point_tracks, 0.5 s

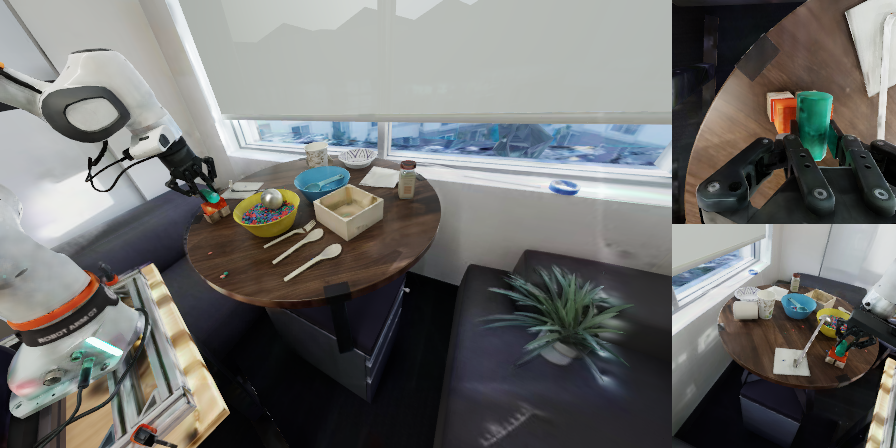R -369 -85 655, 22 67 71, 55 -69 47, 31. Camera 373, -10 -79 -60
0: (179.6, 158.7, 0.570)
1: (201.7, 200.4, 0.643)
2: (216.1, 189.3, 0.667)

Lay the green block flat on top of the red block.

0: (179.3, 158.6, 0.570)
1: (195.1, 205.0, 0.633)
2: (221.2, 185.3, 0.677)
